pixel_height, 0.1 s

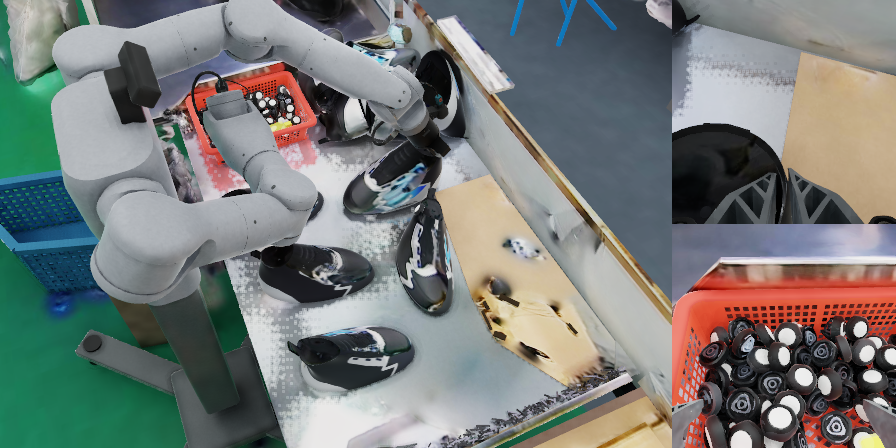R -265 1018 1088, -16 64 75, 96 -7 27, 82. L 238 1020 940, 48 86 16, 55 -15 -82, 6. Camera 1146, 0 81 59, 100 0 0

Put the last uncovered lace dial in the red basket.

R229111128500500500501 L436160114500500500494
